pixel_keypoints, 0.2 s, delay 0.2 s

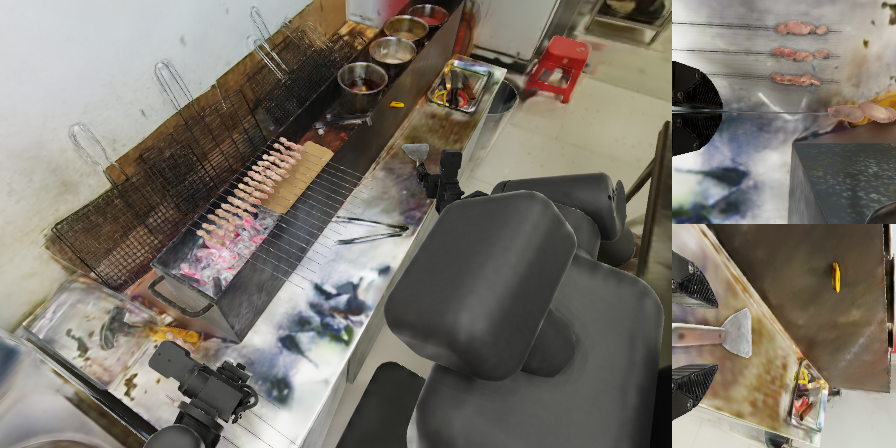R 299 -178 1223, 0 -54 84, 100 -1 0, 50. L -204 329 816, -8 29 95, 49 -82 29, 3. Camera 1025, 0 -57 -82

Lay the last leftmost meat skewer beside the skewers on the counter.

R604441500583415500608415500 L431758619433757593428767593
